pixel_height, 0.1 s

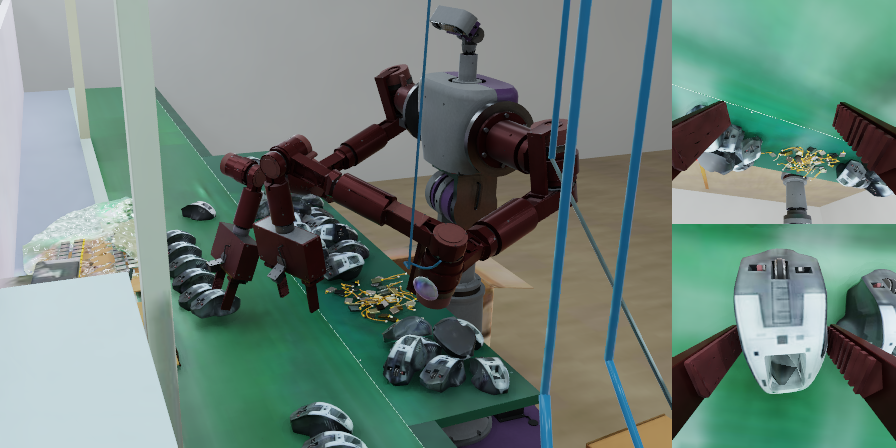R -264 779 1638, -30 94 -16, -46 0 89, 67. L -77 693 1459, 14 98 12, -67 0 74, 88. Camera 836, 0 34 94, 100 0 0

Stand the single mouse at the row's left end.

R218306039500506500496 L304302140499504501499
